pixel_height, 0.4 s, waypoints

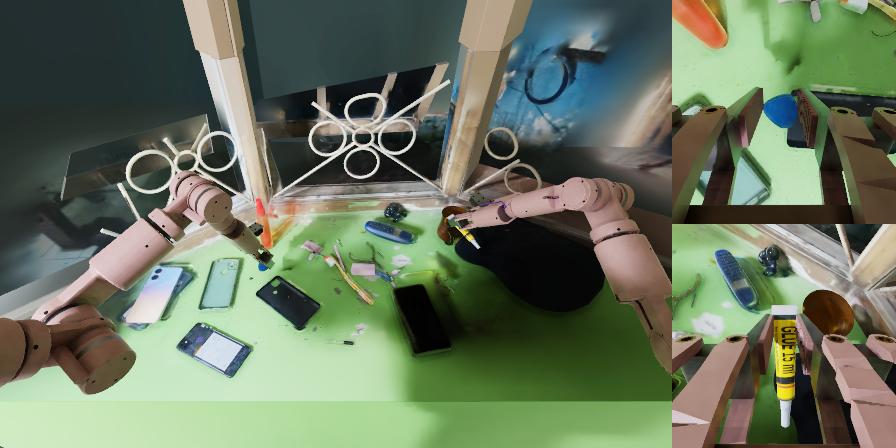R 325 558 655, -26 72 64, 83 -18 54, 20. L -189 622 568, 22 92 31, 82 0 -57, 31. Base. Camera 700, 0 66 75, 100 0 0

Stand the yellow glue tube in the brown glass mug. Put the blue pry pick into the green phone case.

R462199181536524521480 L227260083500498499495 B500500500
